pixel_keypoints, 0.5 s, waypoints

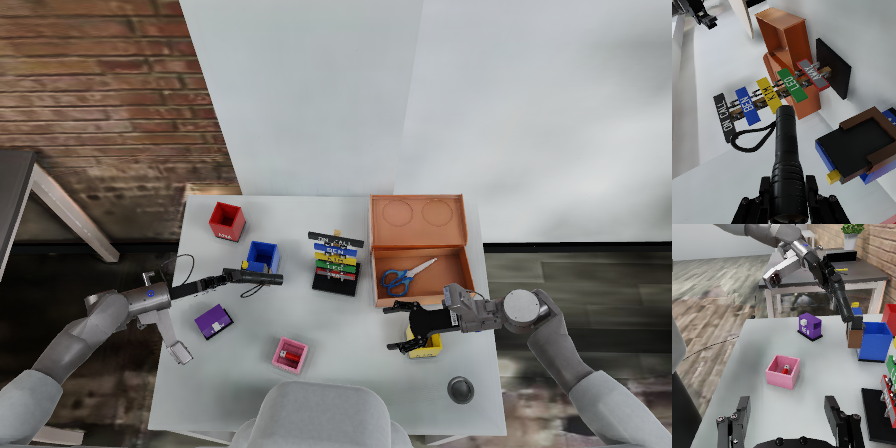R 114 215 1037, -96 18 20, -5 -85 52, 70. L -223 115 1091, 89 -23 40, -36 20 91, 33. Camera 1214, 0 -45 -89

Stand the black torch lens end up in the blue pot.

R612643500557689499552623502 L354502486406506490409509518
